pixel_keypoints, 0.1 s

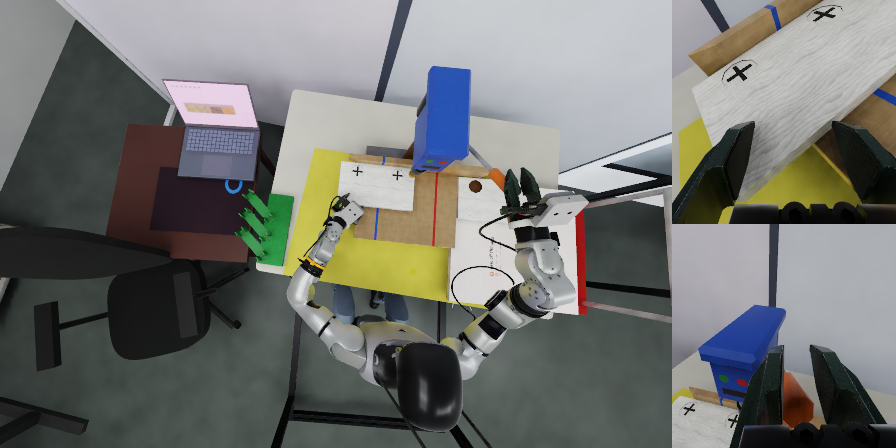R 351 -97 445, -8 -98 18, 99 -10 -7, 20. L 64 -75 782, 50 -66 56, 71 68 17, 60. Camera 884, 0 -13 -99

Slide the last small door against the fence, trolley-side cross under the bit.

R694517500671428499689424500 L501503499525477498510457499
